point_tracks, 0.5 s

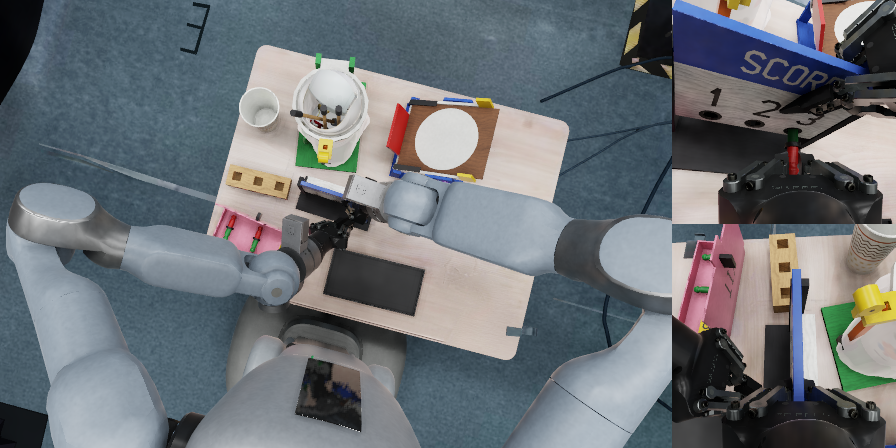R 19 -54 1021, -36 -7 93, 30 -95 4, 8. L 34 -10 1064, 50 -36 79, 87 25 -43, 11. Camera 1138, 0 -5 -100
0: (367.7, 201.1, 0.909)
1: (342.7, 205.6, 1.020)
2: (346.7, 193.4, 1.021)
10: (323.8, 239.9, 0.969)
11: (357.2, 221.5, 1.057)
12: (345.1, 218.1, 1.071)

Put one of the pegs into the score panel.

0: (368.0, 201.0, 0.909)
1: (343.7, 203.3, 1.021)
2: (346.5, 194.7, 1.021)
10: (323.7, 237.3, 0.963)
11: (355.2, 217.9, 1.053)
12: (347.4, 215.8, 1.062)
